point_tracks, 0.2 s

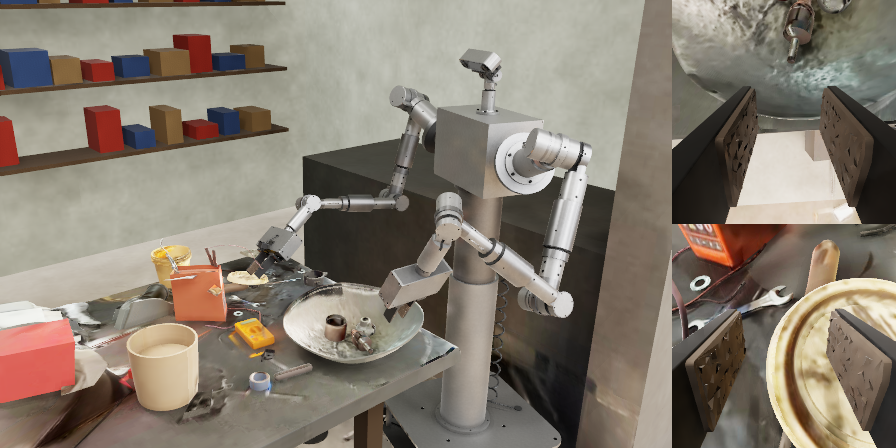R -254 149 1988, -60 74 -31, -59 -14 80, 42. L 140 209 1488, -30 67 68, 82 -18 54, 32. Camera 884, 0 -94 -34
0: (279.2, 243.0, 2.025)
1: (260.0, 273.5, 1.963)
2: (250.4, 269.5, 2.013)
10: (415.3, 282.0, 1.406)
11: (404.0, 310.3, 1.502)
12: (387.1, 316.0, 1.474)

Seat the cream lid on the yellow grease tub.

0: (279.3, 246.0, 2.028)
1: (259.9, 276.4, 1.967)
2: (250.5, 272.4, 2.015)
10: (415.3, 282.0, 1.406)
11: (404.0, 310.2, 1.502)
12: (387.0, 316.0, 1.473)
